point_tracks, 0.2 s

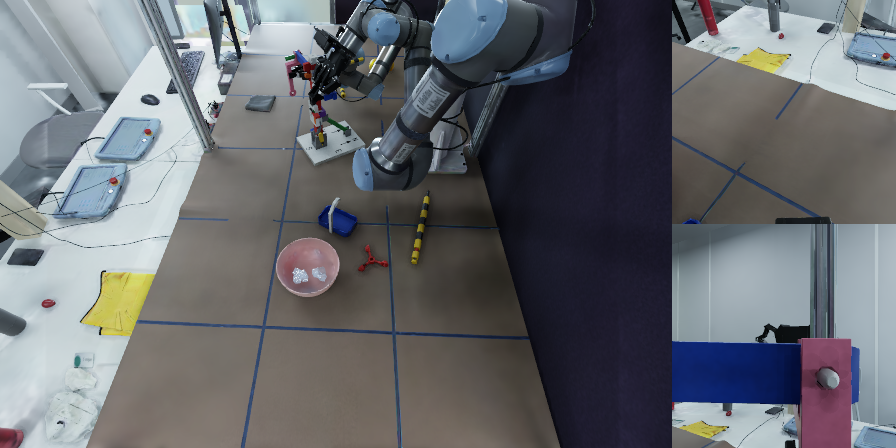R -180 -598 1329, -89 37 -26, -45 -73 51, 18. L -71 -423 1094, -59 70 41, -47 -71 53, 24. Camera 1016, -2 -58 -82
0: (318.1, 66.6, 1.360)
1: (292.7, 76.4, 1.319)
2: (289.1, 71.7, 1.338)
10: (336.0, 62.6, 1.046)
11: (311.5, 91.8, 1.106)
12: (317.3, 98.6, 1.083)

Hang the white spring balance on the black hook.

0: (318.2, 66.7, 1.360)
1: (292.8, 76.5, 1.319)
2: (289.1, 71.8, 1.338)
10: (336.9, 62.4, 1.046)
11: (313.9, 93.5, 1.101)
12: (316.5, 96.5, 1.090)
